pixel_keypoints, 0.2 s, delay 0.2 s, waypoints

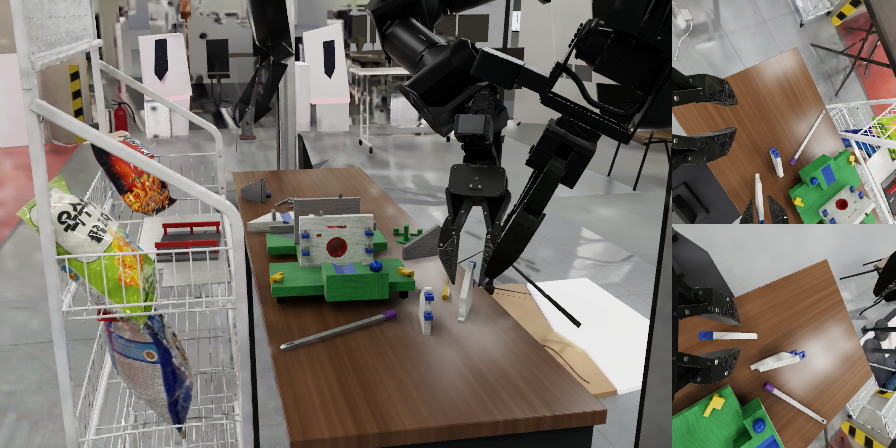R 188 78 1034, -16 96 -21, -94 -9 32, 34. L 181 43 815, -40 83 38, 32 -26 91, 29. Camera 438, 0 -96 -29

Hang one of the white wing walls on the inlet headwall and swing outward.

R640469501637589507624587496 L713421500661548498656566503
